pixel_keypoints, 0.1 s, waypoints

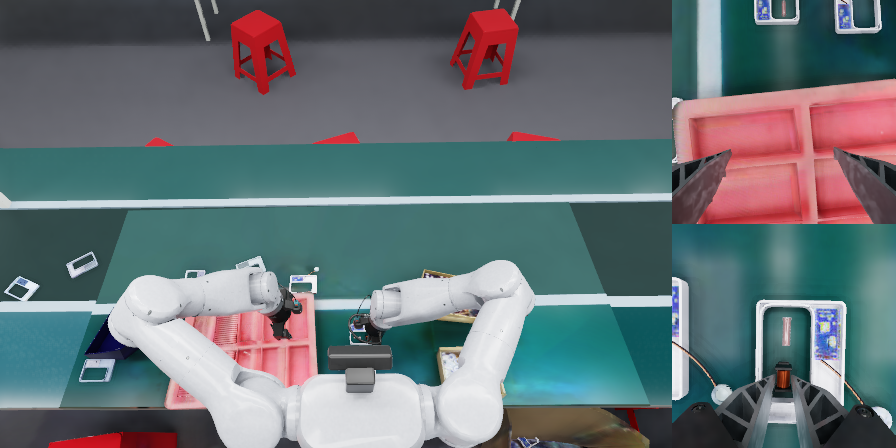R 106 361 1322, -16 55 82, 0 -83 56, 12. L -140 303 1252, 27 54 80, -1 83 -56, 82. Camera 1316, -2 -56 -83

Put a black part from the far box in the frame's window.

R542648500533677498533657503 L439627499453675498455622502
